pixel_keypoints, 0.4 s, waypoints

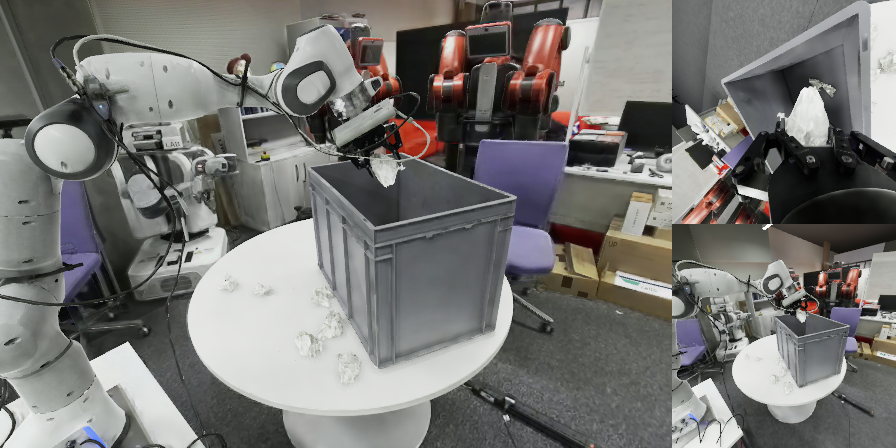R 125 -136 830, 50 70 51, -86 44 25, 58. Camera 742, -7 -91 -41

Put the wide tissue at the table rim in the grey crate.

R533358516561413527546423514
